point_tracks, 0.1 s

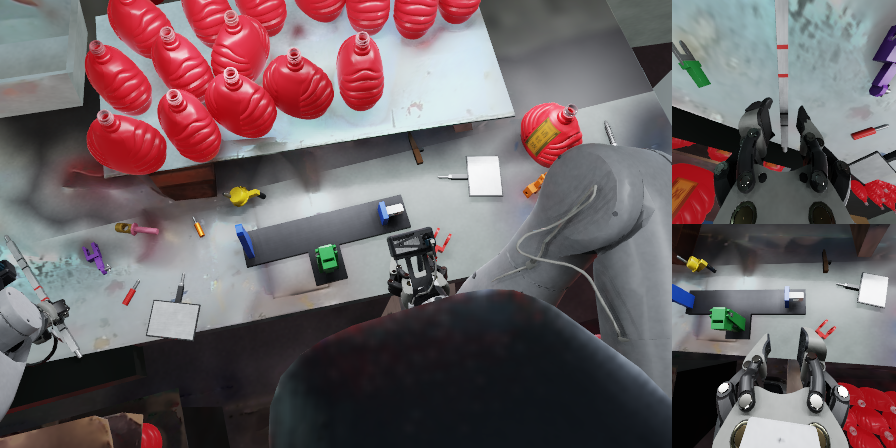R 123 59 946, -21 -53 82, 97 -24 9, 39. L -531 177 1014, -17 12 98, 79 -58 21, 31. Camera 1042, 0 -32 -95
0: (430.2, 302.0, 0.847)
1: (390.0, 261.9, 0.943)
2: (422.0, 253.6, 0.949)
10: (29.2, 321.9, 0.897)
11: (65.9, 309.9, 1.019)
12: (41.6, 326.5, 1.009)

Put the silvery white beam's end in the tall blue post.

0: (430.1, 302.0, 0.847)
1: (389.7, 261.9, 0.943)
2: (422.1, 253.5, 0.949)
10: (30.1, 322.5, 0.904)
11: (65.4, 311.3, 1.026)
12: (43.4, 326.4, 1.017)
